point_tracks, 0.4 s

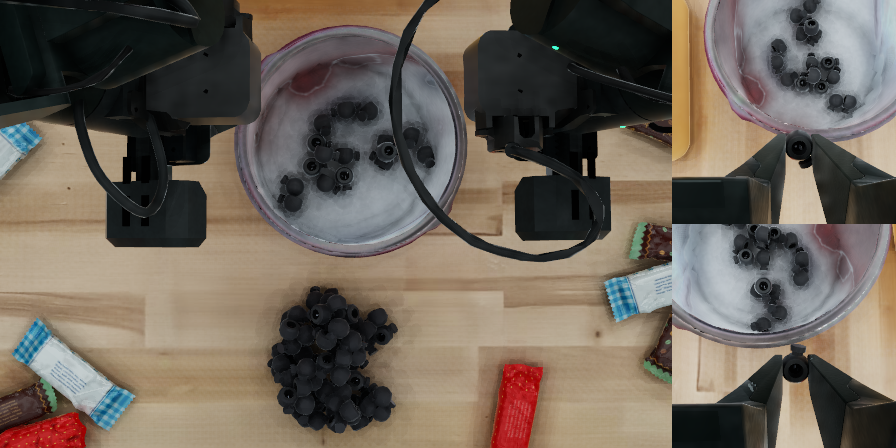R 110 -81 618, -46 3 89, -2 -100 2, 13. L -78 -78 599, 45 2 89, 0 100 -2, 13. Camera 713, 1 -2 -100
0: (621.8, 77.7, 0.512)
1: (493.8, 131.2, 0.618)
2: (492.8, 83.8, 0.619)
10: (97.4, 79.4, 0.492)
11: (220.4, 133.3, 0.599)
12: (220.6, 84.2, 0.599)

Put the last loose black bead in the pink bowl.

0: (609.8, 84.6, 0.504)
1: (473.4, 127.6, 0.606)
2: (472.9, 98.4, 0.607)
10: (112.4, 87.4, 0.483)
11: (243.6, 129.9, 0.587)
12: (243.7, 99.8, 0.587)
